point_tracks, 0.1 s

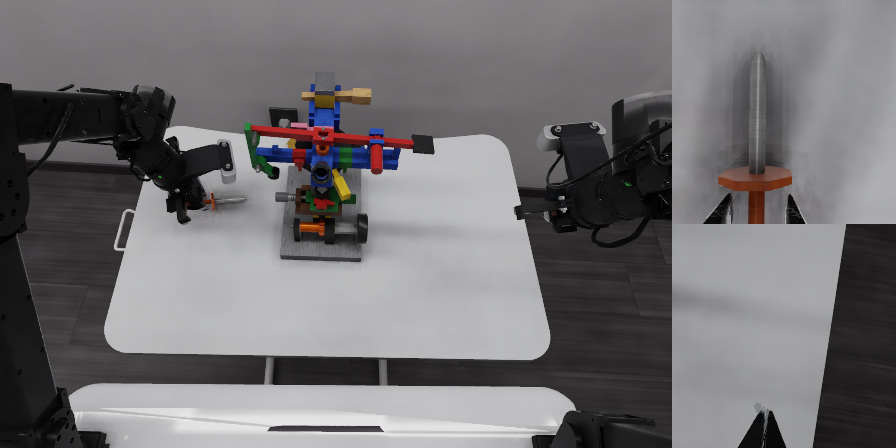R 295 -16 601, -8 11 99, 99 -11 9, 0. L -241 -43 781, 25 40 88, 26 85 -46, 27. Camera 700, 3 -48 -88
0: (609.7, 198.5, 0.482)
1: (542.1, 213.5, 0.600)
2: (555.8, 212.0, 0.602)
10: (161.9, 165.3, 0.675)
11: (203.7, 211.0, 0.770)
12: (200.6, 189.4, 0.792)

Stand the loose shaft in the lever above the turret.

0: (609.7, 198.5, 0.482)
1: (542.2, 213.5, 0.600)
2: (555.9, 212.0, 0.602)
10: (164.5, 166.9, 0.681)
11: (206.0, 211.8, 0.776)
12: (202.5, 190.0, 0.798)
